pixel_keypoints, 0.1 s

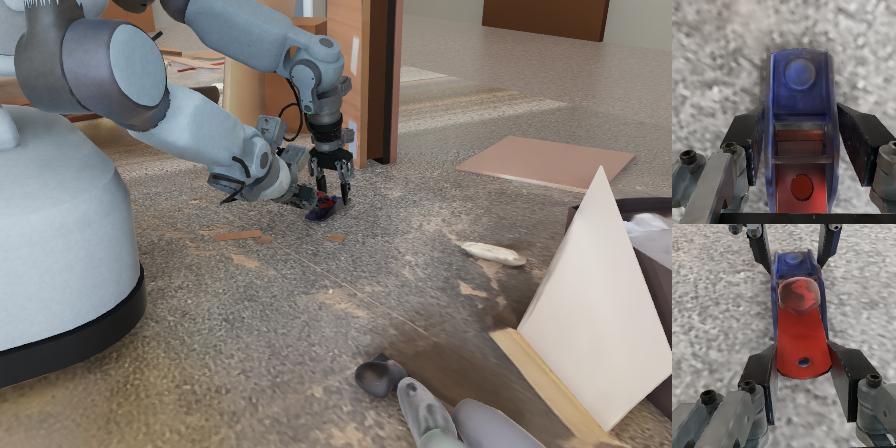R -50 -32 1253, 36 26 90, 89 19 -41, 31. L -2 -53 1346, 10 80 59, 90 18 -41, 44. Camera 507, 0 -92 -40

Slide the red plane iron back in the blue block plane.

R446447498467474494476476504 L492387506503461514495459500
